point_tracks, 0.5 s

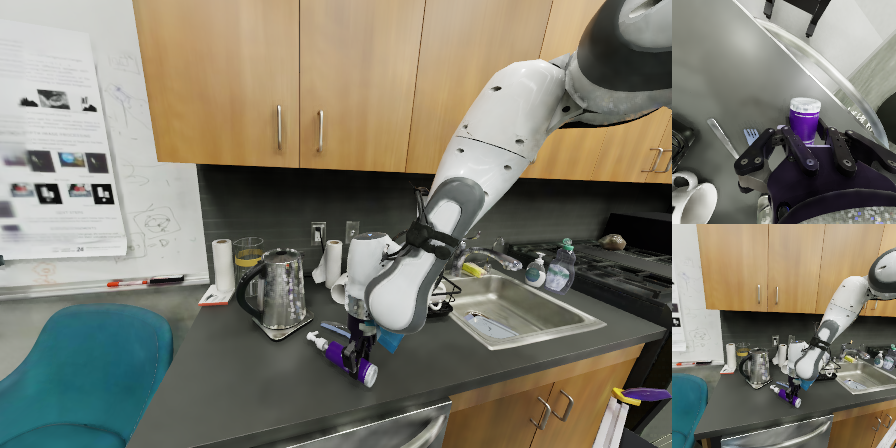R 58 354 535, -3 97 24, -59 17 -79, 47. Camera 509, 4 -97 -25
0: (362.6, 324.9, 0.507)
1: (366.0, 357.7, 0.561)
2: (352.4, 376.2, 0.509)

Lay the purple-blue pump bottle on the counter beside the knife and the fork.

0: (361.7, 324.7, 0.515)
1: (360.3, 361.1, 0.557)
2: (355.1, 368.4, 0.536)
